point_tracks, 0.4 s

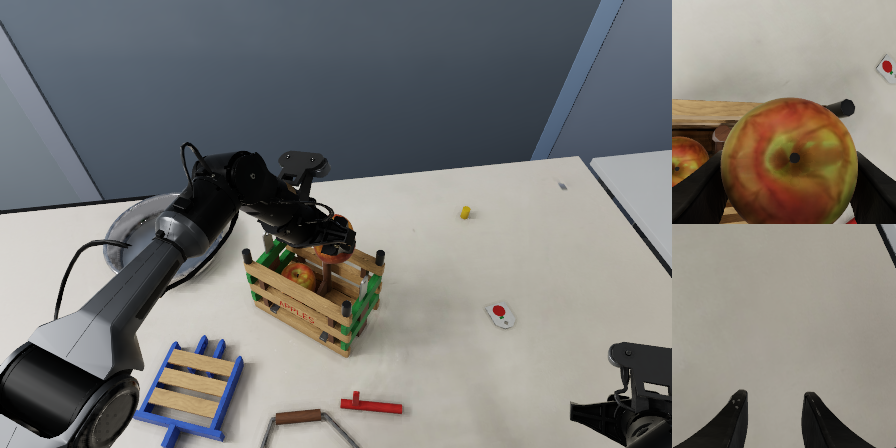R 400 252 582, 42 18 89, 90 5 -44, 28. L -10 24 677, 52 30 80, 80 17 -58, 65. Camera 746, 0 -65 -76
0: (658.2, 435.9, 0.475)
1: (615.9, 409.5, 0.592)
2: (659.4, 418.1, 0.572)
10: (282.1, 214.7, 0.581)
11: (352.4, 244.9, 0.653)
12: (308.8, 234.2, 0.702)

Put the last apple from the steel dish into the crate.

0: (658.2, 436.1, 0.475)
1: (616.1, 409.7, 0.592)
2: (659.3, 418.2, 0.571)
10: (291.5, 219.2, 0.582)
11: (355.1, 250.8, 0.659)
12: (315.6, 241.5, 0.700)
